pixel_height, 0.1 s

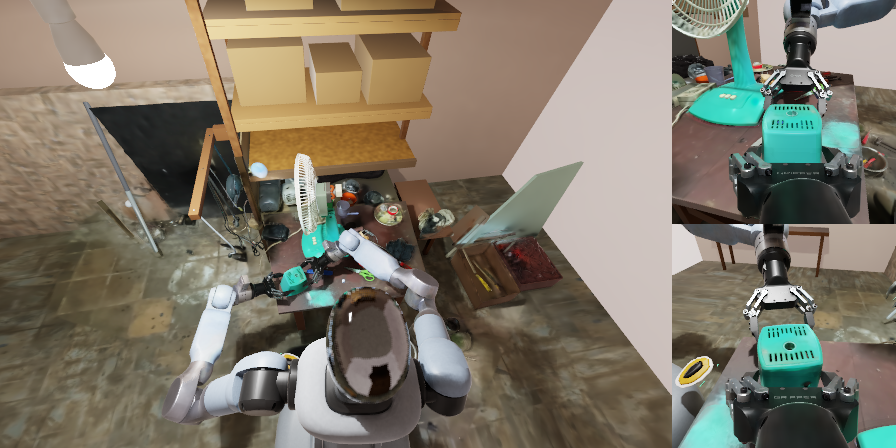R -135 1161 604, -73 62 -28, -35 1 94, 86. L -183 1160 581, 79 43 43, 48 0 -88, 87. Camera 1216, 2 78 62, 100 -2 0

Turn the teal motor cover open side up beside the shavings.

R302276084503502503493 L291280084502503501493
